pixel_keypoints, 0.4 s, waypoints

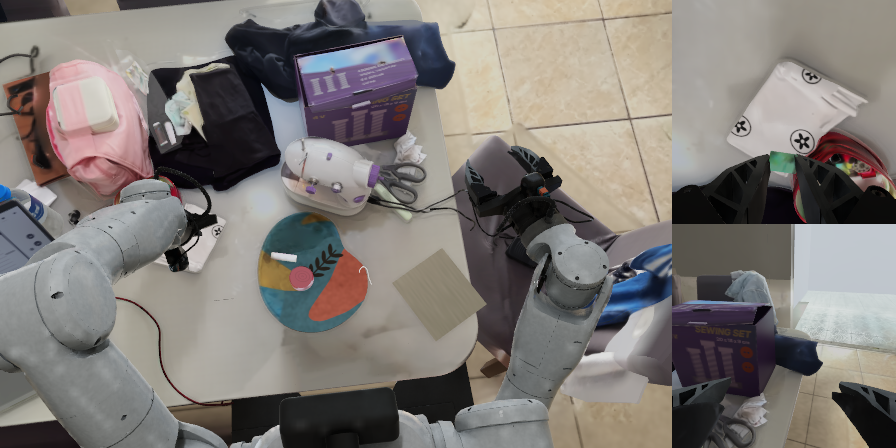R 270 -109 1087, -36 -76 54, 93 -34 13, 79. L -285 12 1193, -3 9 100, -98 20 -5, 16. Camera 1214, -2 -32 -95

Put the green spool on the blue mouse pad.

L370530491372539492387532492
